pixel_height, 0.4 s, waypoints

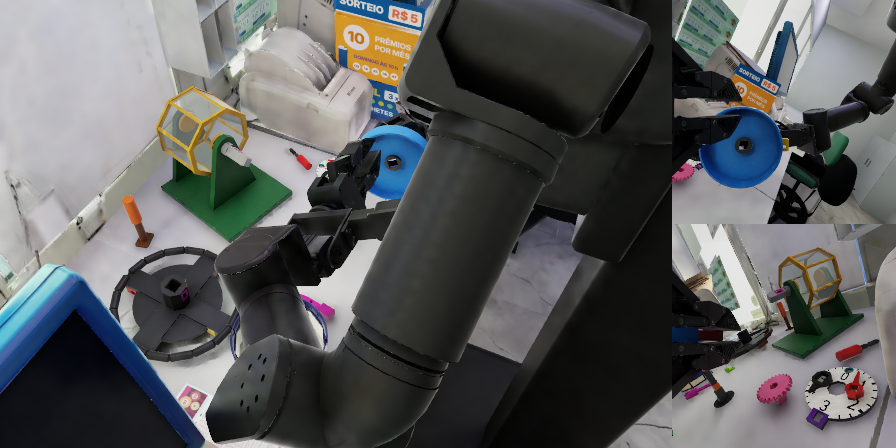R 10 733 733, -88 30 -36, 40 88 -25, 14. L 55 621 672, 37 9 93, 40 89 -24, 19. Camera 847, 0 77 64, 100 0 0

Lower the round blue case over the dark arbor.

R340173114500500500486 L377134223499500499501
